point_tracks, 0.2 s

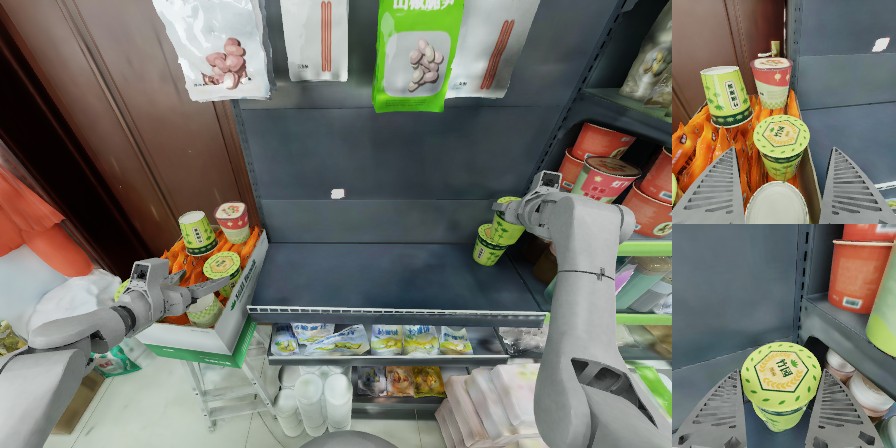R 526 -38 790, 37 -7 93, 90 27 -34, 107. L -356 143 737, 17 -13 98, 98 10 -15, 119. Base. Camera 739, -2 -76 -64
0: (528.2, 212.4, 0.679)
1: (492.6, 205.8, 0.812)
2: (541.6, 216.6, 0.769)
10: (171.6, 293.6, 0.620)
11: (228.6, 280.0, 0.727)
12: (182.3, 273.2, 0.748)
base: (0.000, 0.000, 0.000)

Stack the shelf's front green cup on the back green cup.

0: (523.3, 206.6, 0.695)
1: (490.3, 201.4, 0.827)
2: (536.5, 211.4, 0.785)
10: (170.0, 293.9, 0.625)
11: (227.2, 281.0, 0.730)
12: (181.5, 273.7, 0.753)
